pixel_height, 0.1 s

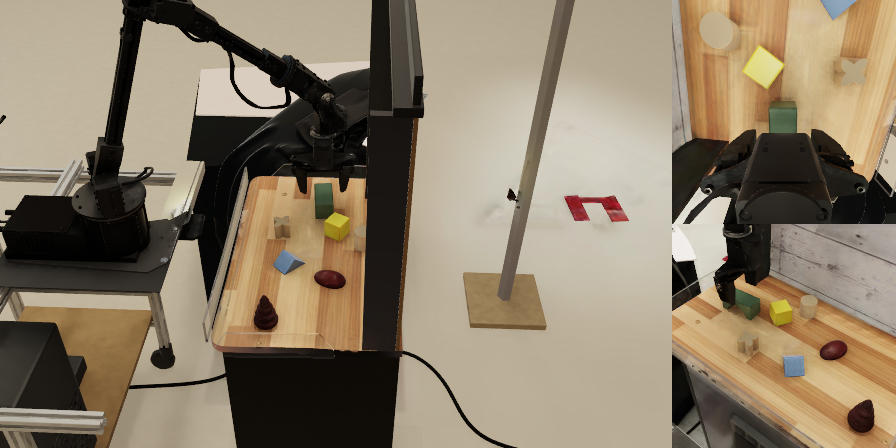R -21 662 935, 0 100 0, -100 0 -5, 56. Camera 712, 0 62 78, 100 0 0

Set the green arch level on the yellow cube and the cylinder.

R323188042500499500501
